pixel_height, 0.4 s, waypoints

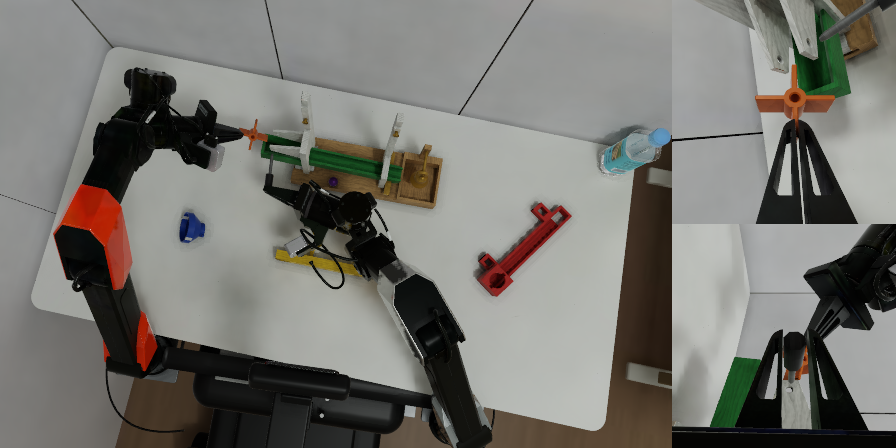R -117 915 230, -94 0 35, 0 -100 0, 14. L -182 889 331, 80 58 18, -30 64 -70, 3. Camera 1047, 1 98 18, 100 -1 0

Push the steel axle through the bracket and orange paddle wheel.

R271189131500499500486 L239134158500499500497
